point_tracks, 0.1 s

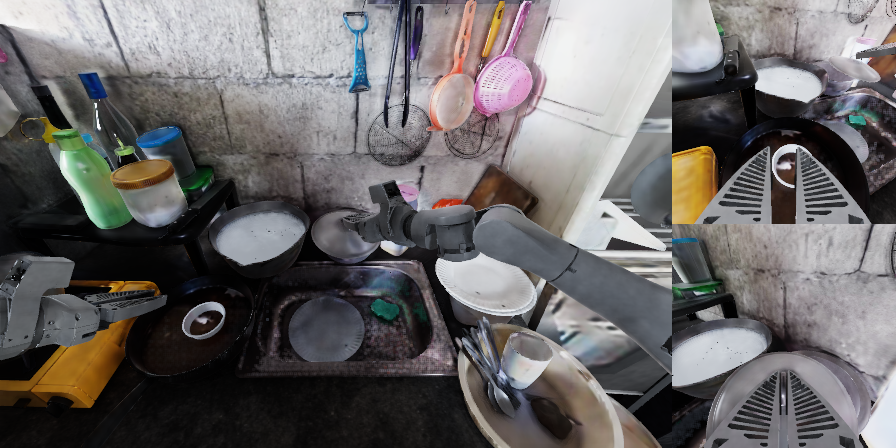R 33 -12 746, -50 -7 86, 83 -32 46, 7. L -377 153 558, 37 6 93, 91 18 -37, 31. Base. Camera 625, 0 -81 -58
0: (375.3, 222.6, 0.643)
1: (344.0, 221.3, 0.740)
2: (351.8, 218.3, 0.752)
10: (80.3, 312.3, 0.446)
11: (161.1, 301.7, 0.548)
12: (145.0, 294.7, 0.567)
base: (0.000, 0.000, 0.000)

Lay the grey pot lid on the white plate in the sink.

0: (379.9, 239.4, 0.604)
1: (344.8, 234.4, 0.698)
2: (350.8, 231.6, 0.708)
10: (80.4, 312.2, 0.447)
11: (161.7, 301.9, 0.548)
12: (144.5, 294.5, 0.568)
base: (0.000, 0.000, -0.001)
